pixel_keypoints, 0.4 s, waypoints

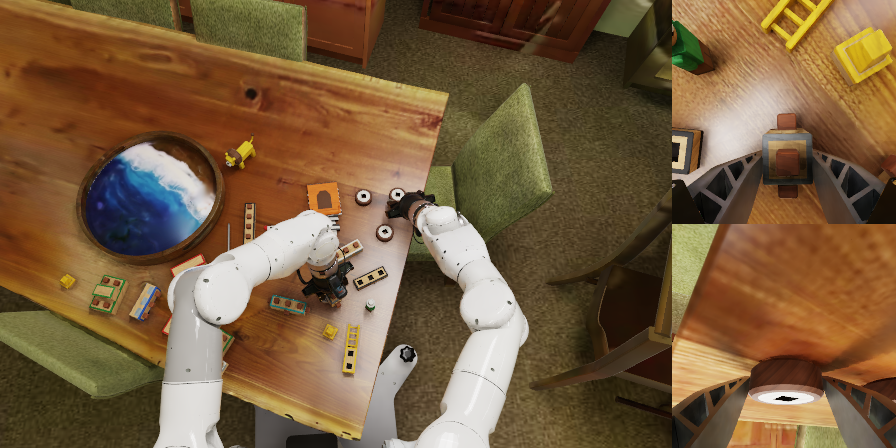R 188 -79 1427, -26 -31 91, -93 35 -14, 51. L -10 194 1295, 15 59 79, -84 50 -21, 31. Camera 1285, -1 -41 -91

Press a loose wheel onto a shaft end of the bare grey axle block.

R579474488571452488553461489 L489571487491610489502599487
